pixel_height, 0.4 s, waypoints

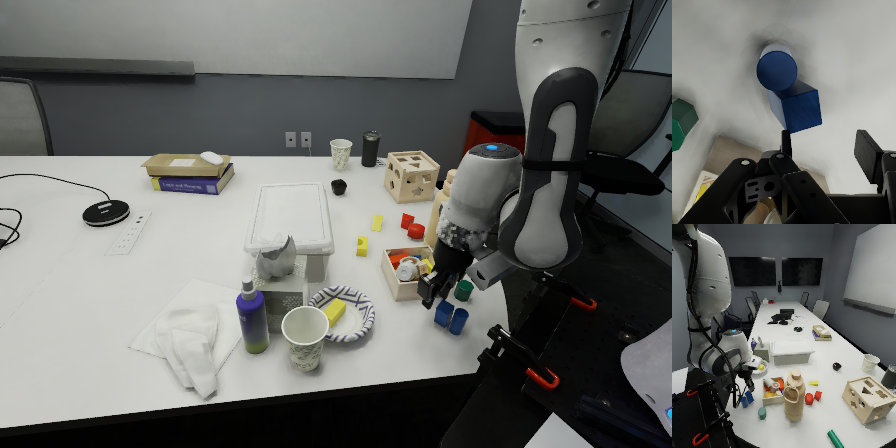R 238 527 488, -5 100 2, -82 -3 -57, 51. Camera 605, 2 57 82, 100 -4 0

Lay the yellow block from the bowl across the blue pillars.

R390285113479563496499
